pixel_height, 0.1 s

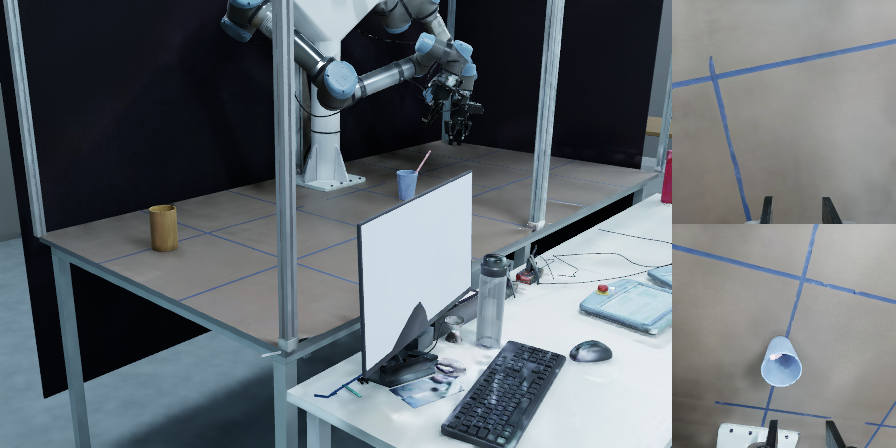R 338 422 2627, -38 91 14, -48 -7 -88, 44. L 500 541 2893, -10 99 -7, -81 -12 -57, 44. Camera 726, 0 30 95, 100 0 0

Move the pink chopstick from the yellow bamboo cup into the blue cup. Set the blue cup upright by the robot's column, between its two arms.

R425124305 L455143185500500500501
